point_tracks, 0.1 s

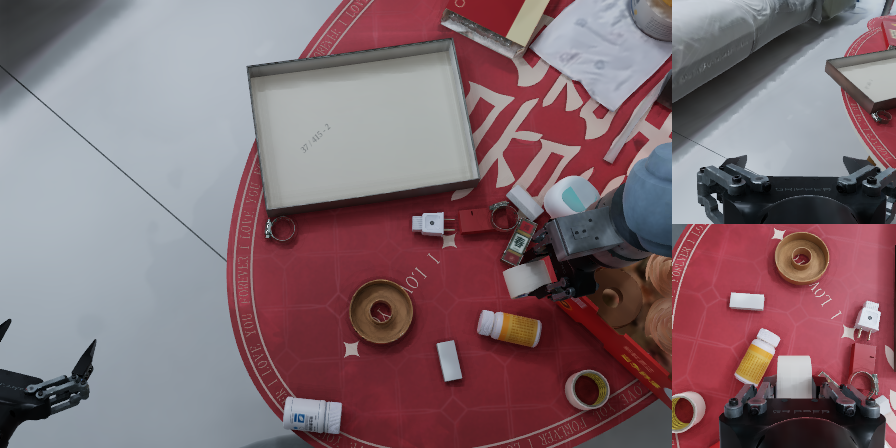R 239 68 1036, -25 31 92, -25 -94 24, 35. L -329 122 972, 20 -60 77, 97 22 -9, 104. Camera 1101, 0 -25 -97
0: (578.8, 252.4, 0.926)
1: (535.9, 300.2, 1.029)
2: (522.2, 258.2, 1.043)
10: (0.6, 408.9, 0.880)
11: (103.9, 341.3, 0.967)
12: (3.7, 317.1, 0.978)

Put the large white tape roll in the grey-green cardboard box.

0: (575.7, 244.3, 0.922)
1: (528.6, 280.1, 1.030)
2: (523.6, 264.7, 1.035)
